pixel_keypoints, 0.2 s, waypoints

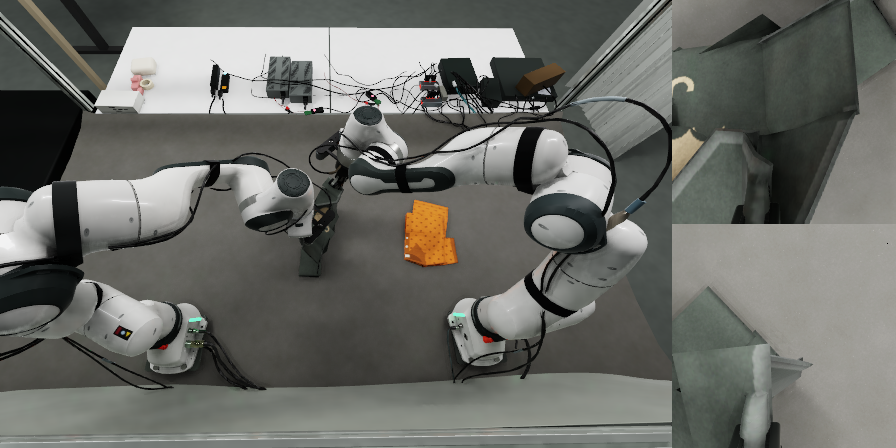R 12 -140 977, -19 35 92, 65 -65 38, 12. L -117 1 928, -8 27 96, -63 74 -25, 12. Camera 1060, 2 -39 -92

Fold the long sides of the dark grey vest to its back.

R523396475510423485515420478 L459441486460460493465455488
